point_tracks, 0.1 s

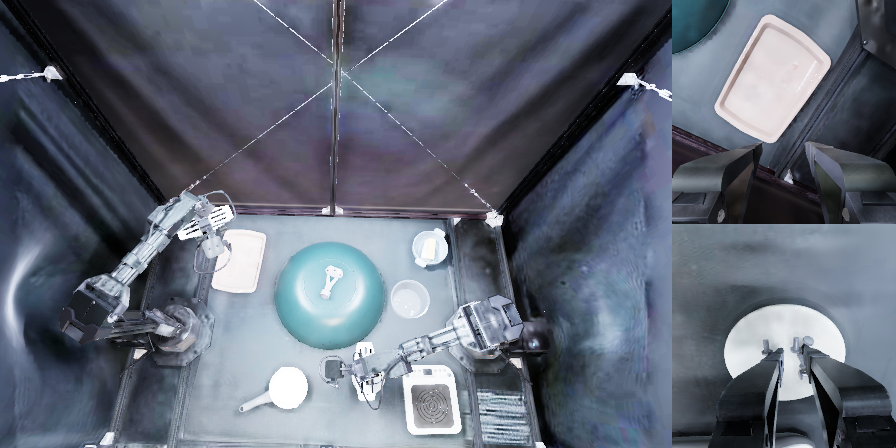R 87 448 1137, 0 43 90, 0 -90 43, 13. L -359 33 1121, -2 42 91, -89 41 -21, 35. Camera 1236, 2 -44 -90
0: (368.2, 370.3, 1.029)
1: (365.2, 379.8, 1.130)
2: (364.9, 367.9, 1.145)
10: (202.2, 217.5, 1.013)
11: (205.3, 239.2, 1.116)
12: (223.3, 231.4, 1.127)

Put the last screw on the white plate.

0: (368.0, 368.3, 1.019)
1: (364.7, 377.9, 1.120)
2: (364.6, 366.4, 1.134)
10: (202.1, 217.5, 1.013)
11: (205.2, 239.2, 1.116)
12: (223.3, 231.3, 1.127)
